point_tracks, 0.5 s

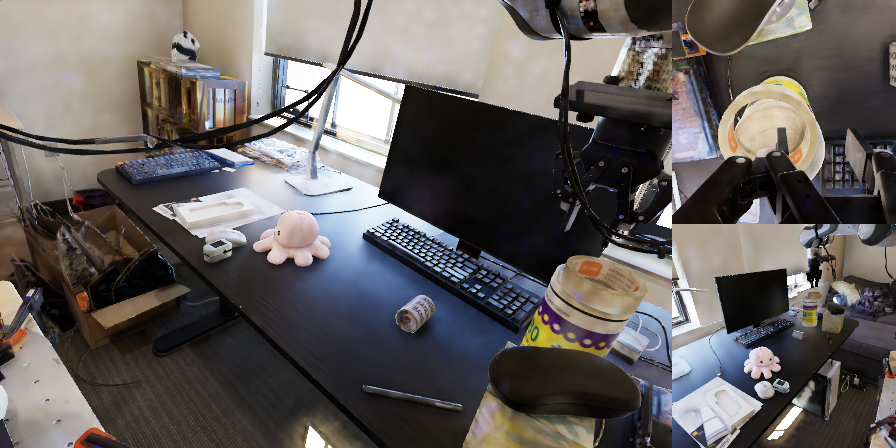R 335 9 488, -13 90 41, -62 -40 68, 46. Camera 474, 13 -89 -44
0: (628.8, 140.9, 0.440)
1: (615.9, 241.3, 0.466)
2: (561.7, 220.9, 0.511)

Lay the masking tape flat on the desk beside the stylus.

0: (631.4, 139.5, 0.444)
1: (616.2, 237.9, 0.475)
2: (563.2, 217.3, 0.518)
